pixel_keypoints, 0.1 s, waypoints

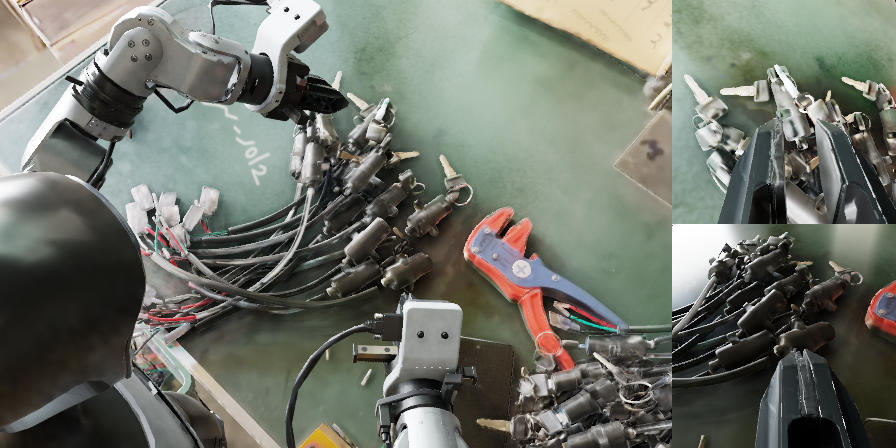R 69 77 732, -3 -67 74, 100 4 8, 0. L -2 -136 819, 72 5 69, 56 55 -63, 17. Camera 758, 0 -45 -90

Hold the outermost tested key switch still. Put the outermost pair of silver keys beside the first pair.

R587776499562619500583619500 L428290488523335496495304502
